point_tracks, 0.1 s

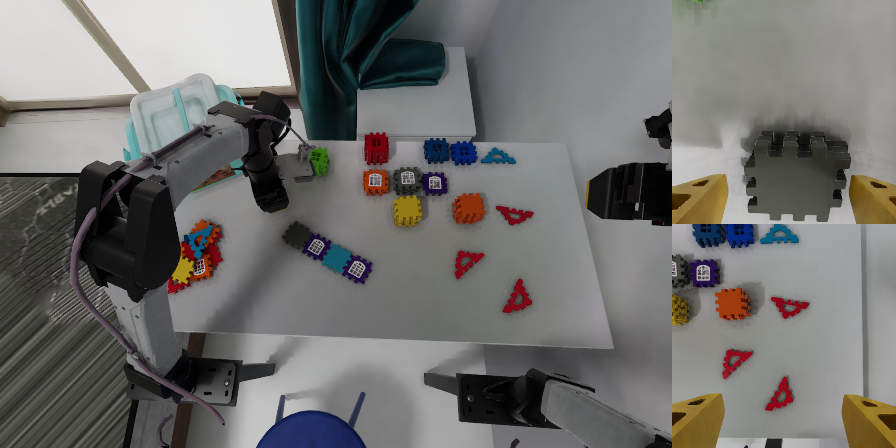R 376 -37 450, 4 -8 100, 100 4 -4, 59. L -139 -74 771, 5 34 94, 30 89 -34, 60. Camera 719, -4 -36 -93
0: (723.9, 195.0, 0.331)
1: (593.5, 194.5, 0.452)
2: (655.9, 197.0, 0.449)
10: (260.3, 163.5, 0.658)
11: (278.2, 206.5, 0.757)
12: (269.6, 175.7, 0.784)

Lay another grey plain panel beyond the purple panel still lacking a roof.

0: (723.9, 195.1, 0.331)
1: (593.1, 194.5, 0.452)
2: (656.2, 197.0, 0.449)
10: (261.0, 167.5, 0.666)
11: (277.1, 211.0, 0.763)
12: (269.6, 180.3, 0.792)
